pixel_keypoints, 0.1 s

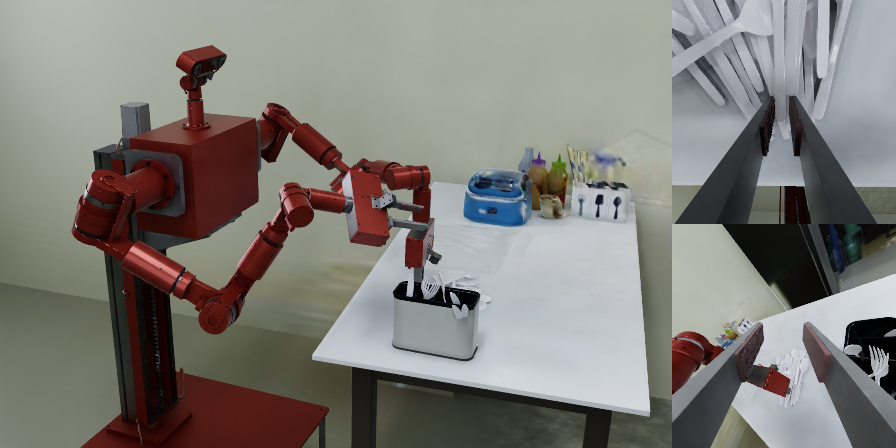R 182 -14 1753, 91 15 39, 10 82 -56, 40. L 208 168 2015, 0 94 34, -28 33 -90, 14. Base. Camera 870, 0 -94 -34

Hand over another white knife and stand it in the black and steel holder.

R534478500580476499584505501 L583533500580602502583596498 B500500500
